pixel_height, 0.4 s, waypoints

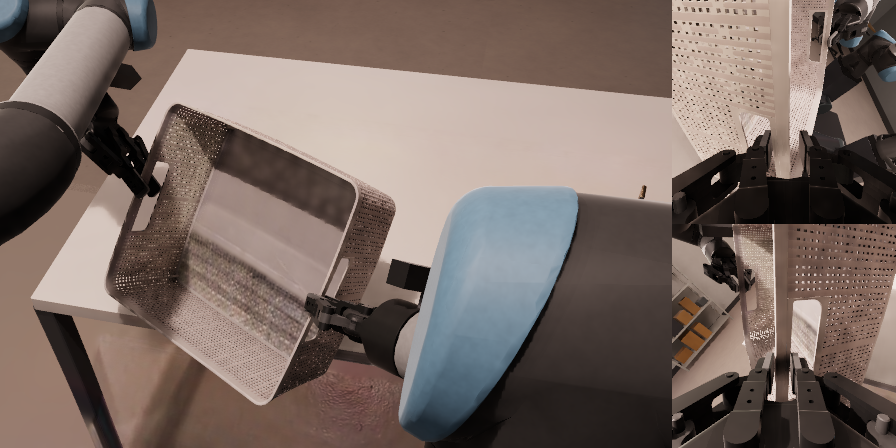R -13 624 563, -63 38 68, 74 57 37, 15. L -269 619 787, 62 52 -59, -27 -57 -78, 26. Camera 811, 0 66 75, 100 0 0

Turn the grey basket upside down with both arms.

R325306187500500500485 L139184188499500500475
